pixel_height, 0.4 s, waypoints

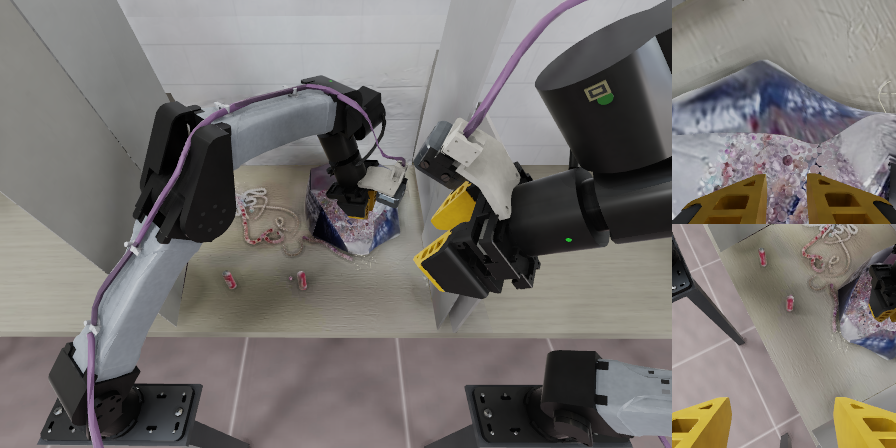R 96 265 191, -60 74 32, 47 0 88, 48. L 56 495 429, 34 93 -15, -47 3 -88, 16. Camera 549, -1 78 62, 100 1 0

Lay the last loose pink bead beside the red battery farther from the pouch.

R435240283500500500501 L367215040501501502501
